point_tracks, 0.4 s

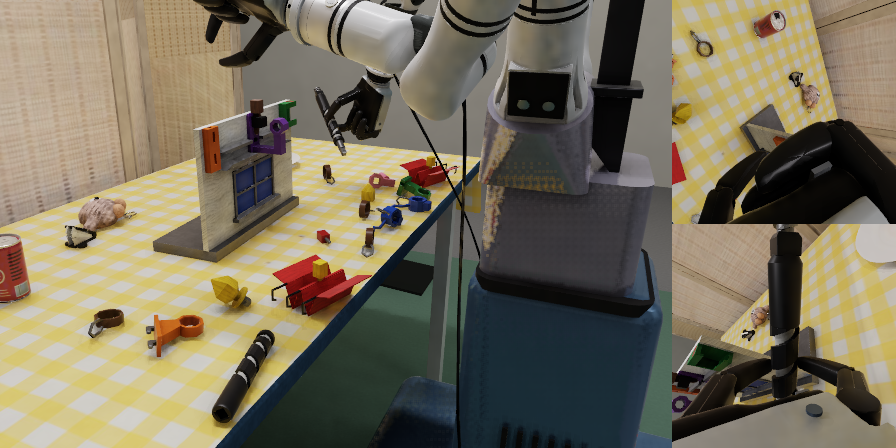R -14 -213 1223, -93 36 0, 21 53 82, 20, tips -7 78 132, -5 122 139, -14 89 85, -32 88 81, -51 93 79. L -142 -208 697, -56 55 62, -46 -83 31, 28, tips 13 70 134, 16 121 140, 20 86 84, 37 87 77, 56 94 73. Camera 391, 0 -93 -35
0: (382.6, 101.8, 1.223)
1: (327.1, 115.8, 1.207)
2: (331.1, 128.6, 1.239)
3: (-0.007, 0.078, 0.132)
4: (-0.005, 0.122, 0.139)
5: (-0.014, 0.089, 0.085)
6: (-0.032, 0.088, 0.081)
7: (-0.051, 0.093, 0.079)
10: (265.5, -32.2, 0.622)
11: (208.9, 35.4, 0.705)
12: (225.0, 65.1, 0.690)
13: (0.013, 0.070, 0.134)
14: (0.016, 0.121, 0.140)
15: (0.020, 0.086, 0.084)
16: (0.037, 0.087, 0.077)
17: (0.056, 0.094, 0.073)

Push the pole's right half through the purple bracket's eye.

0: (379.5, 102.4, 1.165)
1: (320.5, 114.2, 1.175)
2: (323.3, 122.4, 1.188)
10: (265.5, -32.3, 0.623)
11: (208.1, 33.8, 0.706)
12: (226.0, 66.8, 0.689)
13: (0.013, 0.071, 0.133)
